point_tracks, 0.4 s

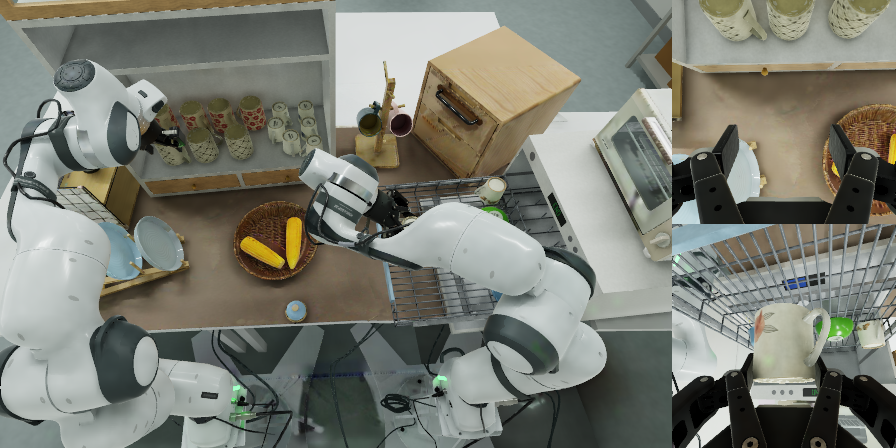R 199 12 933, 76 42 49, 17 -87 47, 59. L -444 -195 938, -3 16 99, 100 -8 4, 71. Camera 1090, 0 -49 -87
0: (380.2, 208.4, 0.874)
1: (411.6, 242.2, 0.914)
2: (413.9, 215.6, 0.951)
10: (142.7, 129.9, 0.819)
11: (183.5, 148.1, 0.940)
12: (148.3, 150.6, 0.936)

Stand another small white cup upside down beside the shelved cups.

0: (360.6, 211.8, 0.860)
1: (392.8, 217.8, 0.941)
2: (384.7, 206.7, 0.957)
10: (142.6, 129.9, 0.820)
11: (183.3, 148.0, 0.940)
12: (148.5, 150.6, 0.936)
